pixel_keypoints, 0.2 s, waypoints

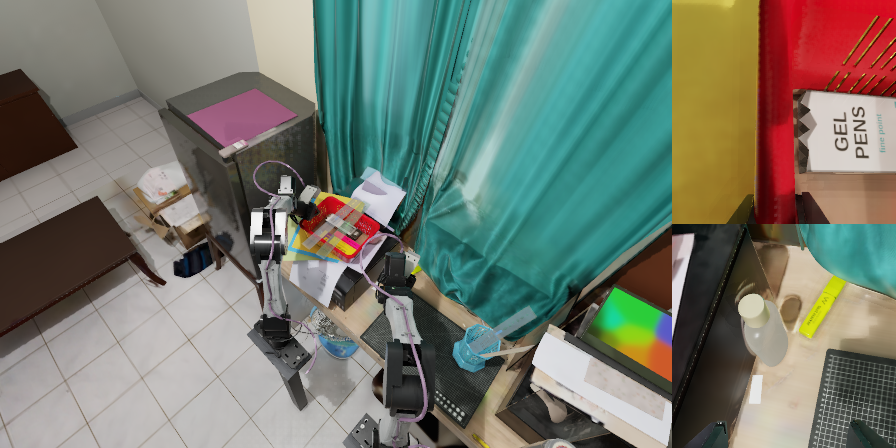R 206 160 1107, 27 -12 95, 86 47 -19, 41. L -80 -49 1340, 56 10 82, 76 33 -56, 10. Camera 1264, 0 -63 -78

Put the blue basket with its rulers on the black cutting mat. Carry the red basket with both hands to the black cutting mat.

R551574512547553512566570509 L460475500482482502478481498
